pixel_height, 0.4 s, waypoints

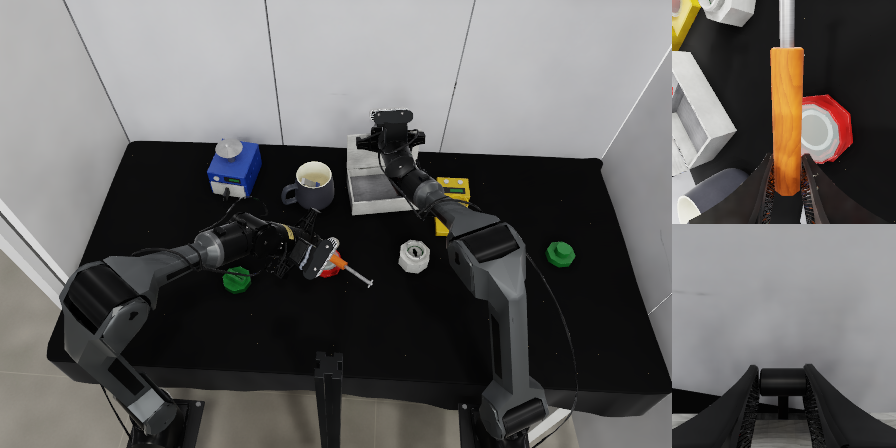R 108 794 836, -10 28 95, 99 -1 11, 26. L -39 862 555, 45 80 39, -48 59 -64, 15. Camera 961, 0 81 58, 100 0 0

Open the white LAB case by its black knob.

R384120167504500500490 L317248099500500500492
